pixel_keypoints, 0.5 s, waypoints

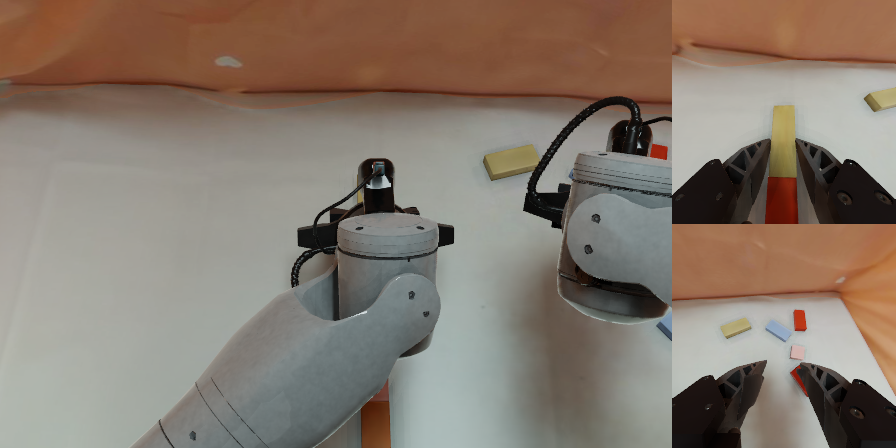R 259 -8 778, 29 -7 96, 94 19 -27, 42. L 37 -7 881, -1 -21 98, 100 -1 0, 27. Camera 793, 0 -46 -89

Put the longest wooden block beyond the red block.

R775503500735479501808498499 L539530501562490501503491500
